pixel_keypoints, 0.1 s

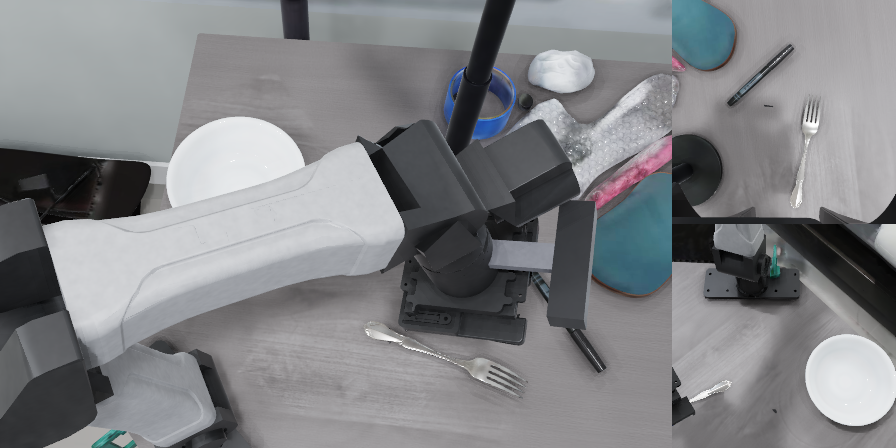R 92 65 687, 35 40 85, -21 92 -34, 55. Camera 791, 0 -40 -92

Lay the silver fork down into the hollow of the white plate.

R569548523602578520584681519
